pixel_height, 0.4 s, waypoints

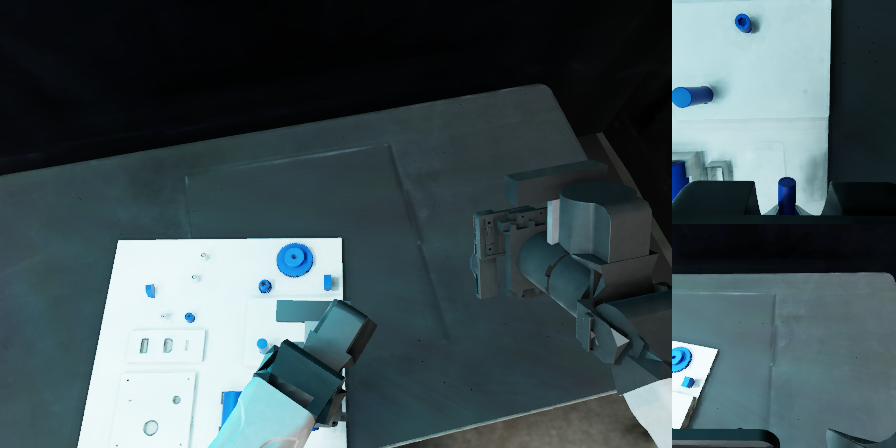R 215 576 242, -16 69 71, 98 1 21, 73. L -24 732 78, -1 98 19, 100 1 -1, 12. Camera 794, 1 89 45, 100 -1 0

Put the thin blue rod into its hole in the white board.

R504261218500500500500 L271417076502497498488
